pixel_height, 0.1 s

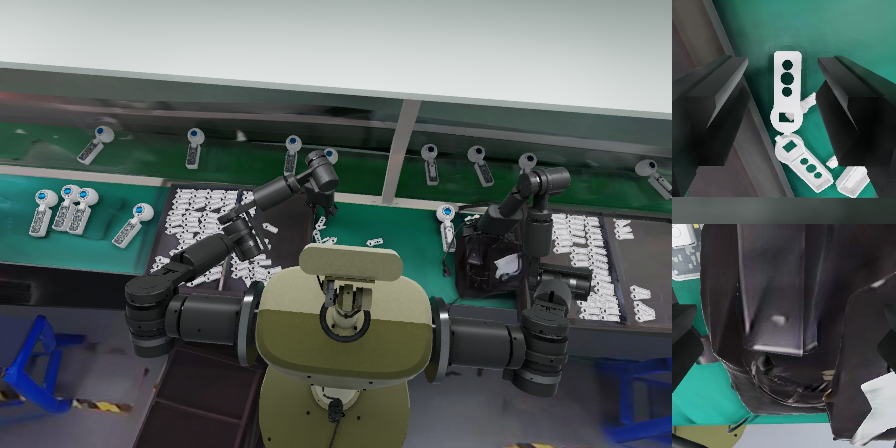R 488 1136 562, 0 100 1, 99 0 -12, 78. L -29 1194 703, 3 100 9, 92 1 -39, 33. Camera 1249, 2 88 48, 100 -2 0

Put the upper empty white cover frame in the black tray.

R482243112500500500500 L322213054500500500495
